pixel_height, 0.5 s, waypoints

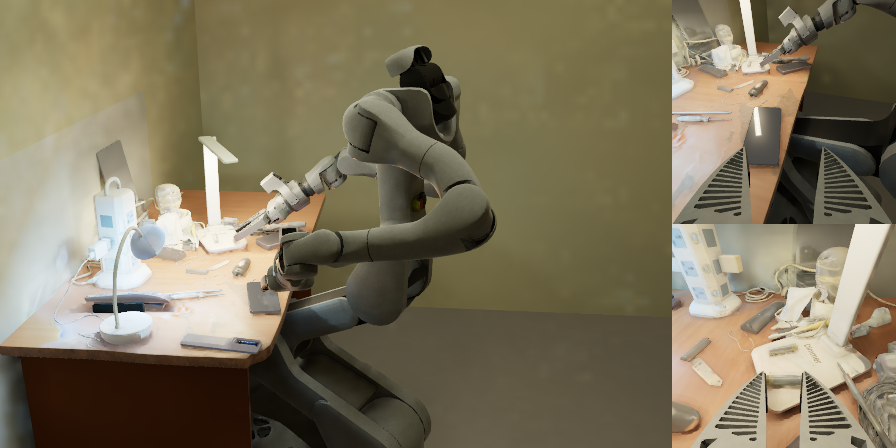R -292 771 2030, -82 57 -3, -3 0 100, 46. L -121 726 1558, -14 58 81, 98 0 17, 93. Base. Camera 818, 0 34 94, 100 0 0

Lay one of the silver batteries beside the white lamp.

R238227079500499499495 L285286092499500500501 B500500500
